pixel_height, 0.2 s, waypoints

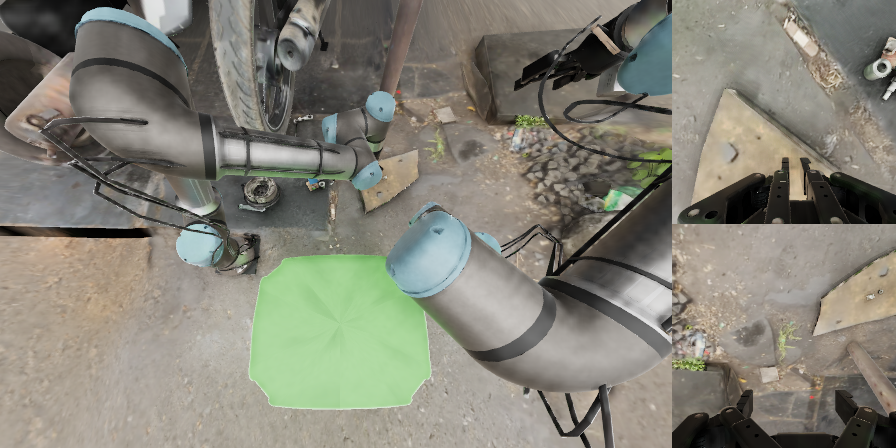R 486 331 470, 2 88 48, -100 2 0, 88. L 112 668 444, -1 100 0, -77 0 63, 15. Camera 744, -1 95 32, 100 1 0

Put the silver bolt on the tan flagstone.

L337170075500548500501
